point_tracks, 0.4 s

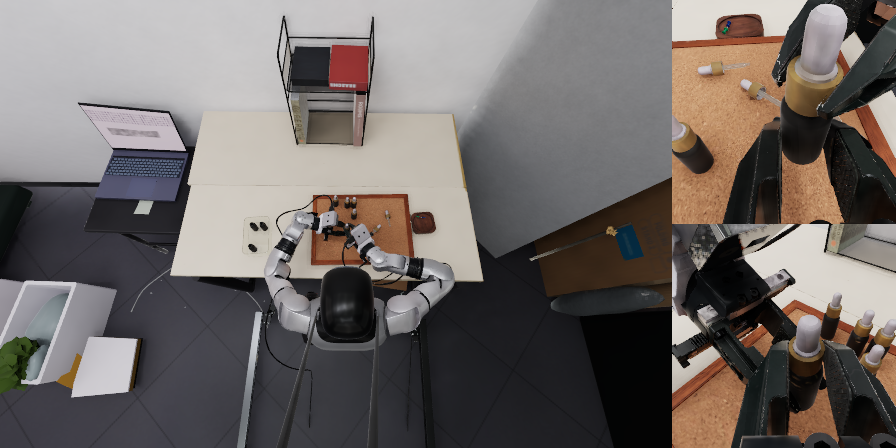R 40 12 956, -57 -61 55, 79 -58 17, 19. L 39 23 994, 93 21 31, -8 93 -36, 22. Camera 1045, -1 -36 -93
0: (369.1, 250.0, 0.890)
1: (343.0, 230.7, 0.953)
2: (351.7, 224.2, 0.960)
10: (315.4, 223.6, 0.956)
11: (346.2, 235.8, 0.986)
12: (347.0, 225.1, 1.001)

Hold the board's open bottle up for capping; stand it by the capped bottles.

0: (361.4, 255.1, 0.884)
1: (345.0, 229.0, 0.954)
2: (350.3, 226.9, 0.956)
10: (315.5, 223.5, 0.956)
11: (346.6, 232.8, 0.990)
12: (347.0, 227.7, 0.997)
